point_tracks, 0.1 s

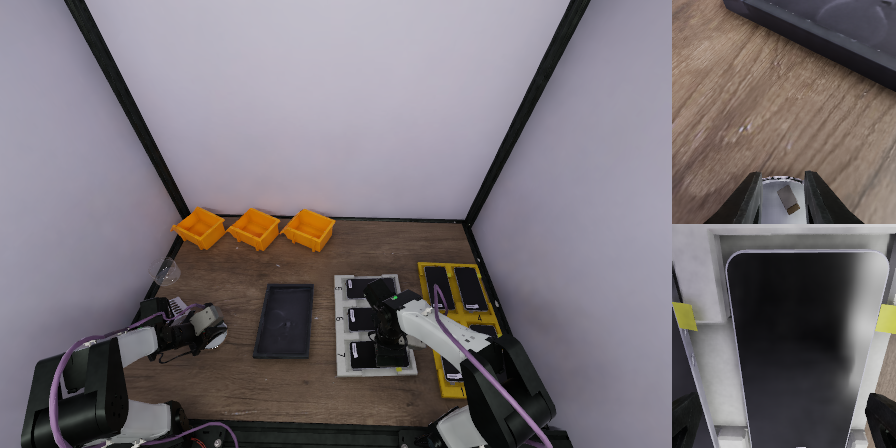R 131 339 798, -2 66 75, 2 75 -66, 87. L -337 300 842, 57 10 82, 59 65 -48, 21. Camera 859, 1 -69 -73
0: (390.4, 329.6, 0.707)
1: (380.8, 326.9, 0.833)
2: (385.8, 366.9, 0.763)
10: (179.7, 335.5, 0.743)
11: (223.9, 332.4, 0.832)
12: (218.4, 320.7, 0.852)

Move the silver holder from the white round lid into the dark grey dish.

0: (390.6, 334.8, 0.703)
1: (379.6, 330.8, 0.829)
2: (384.8, 371.6, 0.759)
10: (179.7, 335.6, 0.743)
11: (224.0, 332.5, 0.831)
12: (218.3, 320.8, 0.852)
